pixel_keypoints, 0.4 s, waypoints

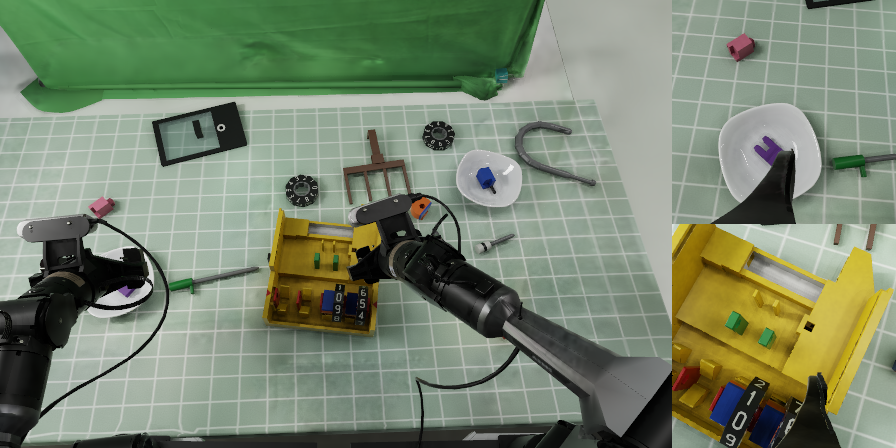R 74 45 783, -17 -3 98, 93 -32 15, 57. L -328 50 710, -8 -24 97, 99 -10 5, 76. Camera 860, 0 -44 -90

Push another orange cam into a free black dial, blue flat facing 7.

R629472590571511558598462577 L239597500311546500240557500
